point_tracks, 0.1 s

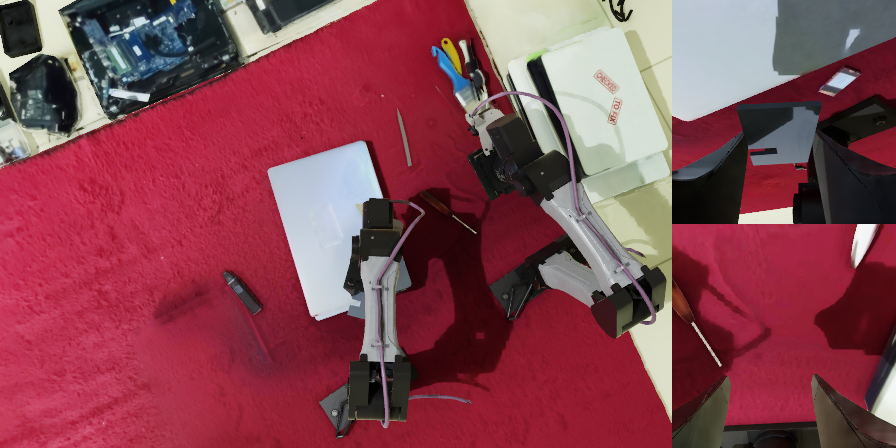R 321 -93 1340, -16 -17 97, 86 -51 5, 53. L 58 138 1357, -4 28 96, 96 28 -4, 42. Camera 1461, -1 -11 -99
0: (521.9, 184.4, 1.223)
1: (480.9, 186.8, 1.338)
2: (511.6, 168.3, 1.342)
10: (369.7, 280.4, 1.242)
11: (379.5, 296.5, 1.356)
12: (349.9, 287.9, 1.359)

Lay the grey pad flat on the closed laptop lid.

0: (521.8, 184.4, 1.223)
1: (480.8, 186.8, 1.339)
2: (511.6, 168.2, 1.342)
10: (341.3, 260.3, 1.246)
11: (348.2, 271.6, 1.362)
12: (338.6, 273.4, 1.362)
